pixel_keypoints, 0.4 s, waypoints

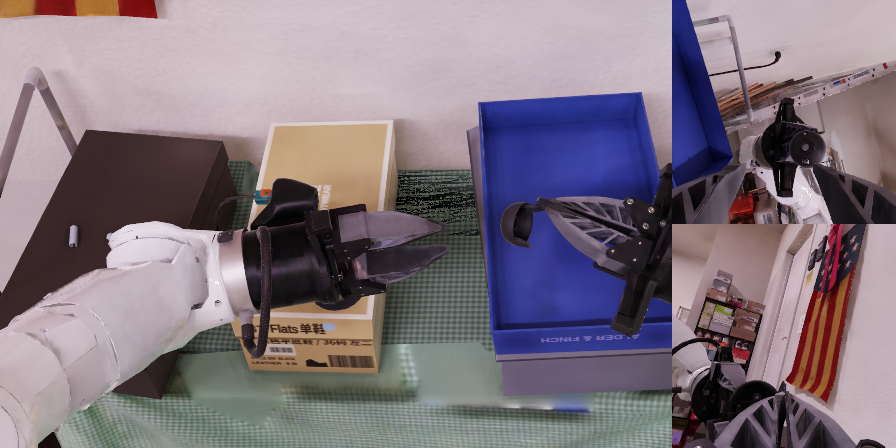R 174 -10 849, -92 -38 4, 37 -87 31, 1. L 83 15 885, 98 -18 -12, -18 -43 -88, 51. Camera 957, -14 -61 -78

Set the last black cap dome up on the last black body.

R846565500708495501714468499 L501605510610503485642562480
